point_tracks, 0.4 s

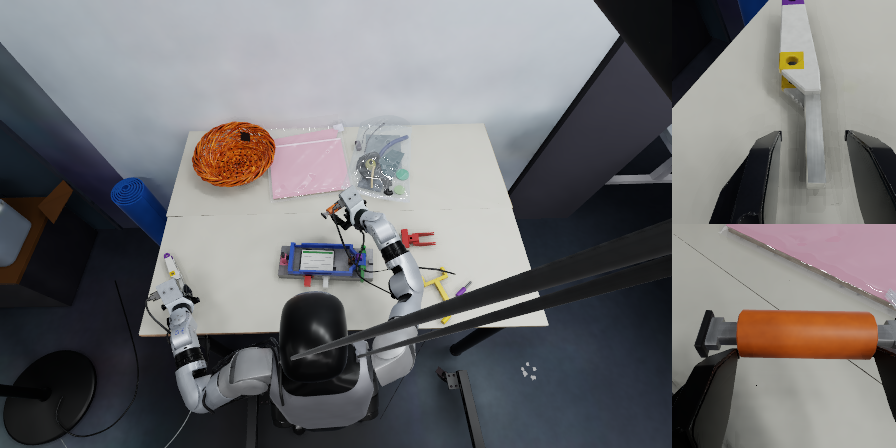R 14 -44 1062, -54 -25 80, 74 -59 32, 65. L -464 194 1046, -41 -41 82, 88 -43 22, 30. Camera 1046, -2 -49 -87
0: (364.9, 219.0, 0.966)
1: (330.3, 217.6, 1.048)
2: (351.0, 201.5, 1.075)
10: (181.9, 314.1, 0.949)
11: (188.0, 285.2, 1.052)
12: (171.6, 293.1, 1.041)

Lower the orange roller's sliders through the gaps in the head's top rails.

0: (351.4, 221.4, 0.959)
1: (316.6, 226.5, 1.034)
2: (329.8, 209.2, 1.062)
10: (181.8, 314.0, 0.948)
11: (188.1, 285.1, 1.052)
12: (171.3, 293.1, 1.041)
